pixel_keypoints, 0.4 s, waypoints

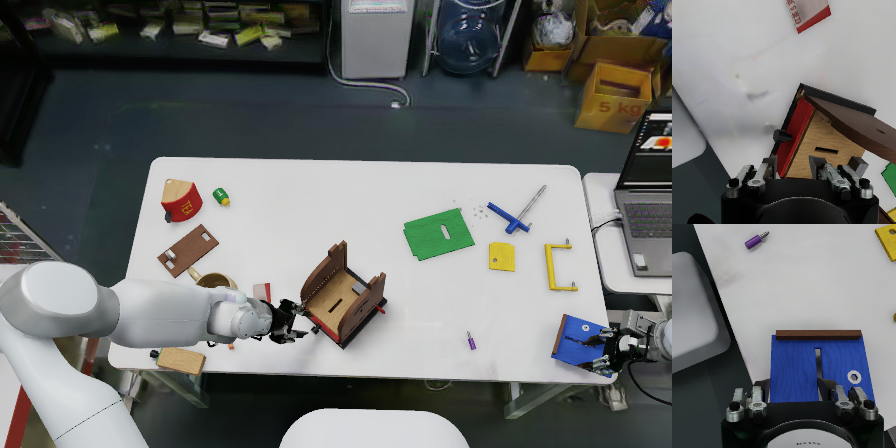R 557 296 1277, -30 32 90, 41 -81 42, 53. L -63 226 1277, 48 21 86, 29 -96 7, 36. Camera 1338, -2 -46 -89

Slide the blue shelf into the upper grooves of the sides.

R758643449716669458719648446 L434614491473608485472650471
